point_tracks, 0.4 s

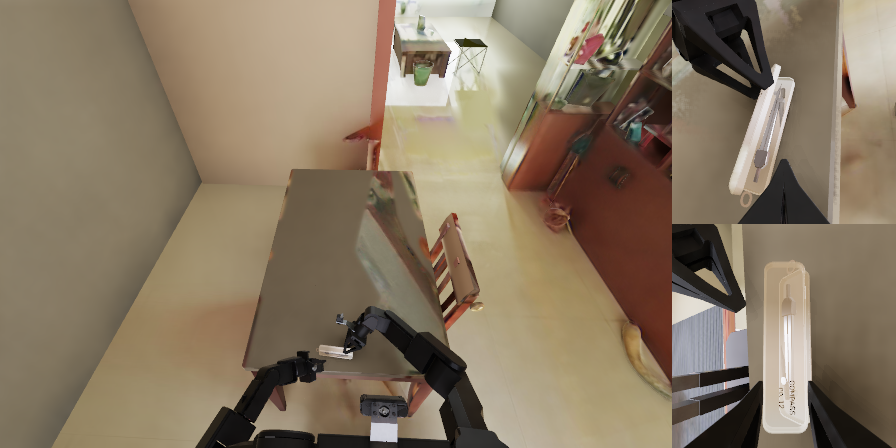R 40 479 1189, -55 79 25, 13 -22 97, 33. L -49 514 1157, 75 7 65, 14 95 -26, 0. Camera 1222, -1 -70 -71
0: (364.3, 326.3, 1.159)
1: (345.7, 352.7, 1.164)
2: (347.0, 344.3, 1.215)
10: (296.0, 368.8, 1.078)
11: (323.2, 364.1, 1.154)
12: (322.5, 358.4, 1.160)

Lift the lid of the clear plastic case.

0: (364.7, 326.5, 1.158)
1: (345.9, 352.5, 1.165)
2: (347.2, 344.5, 1.214)
10: (300.5, 366.7, 1.086)
11: (327.2, 362.3, 1.162)
12: (326.5, 356.6, 1.167)
